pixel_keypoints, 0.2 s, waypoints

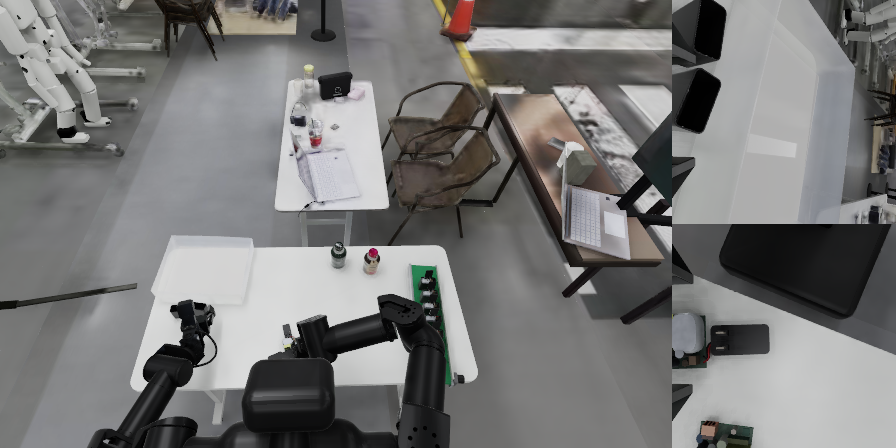R -100 484 1221, -11 65 75, -40 -72 56, 72. L -495 315 1302, -25 -33 91, 96 -20 19, 70. Camera 1307, 3 -62 -78

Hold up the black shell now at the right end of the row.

R471691500475733498463691502 L360658501377623502349634499
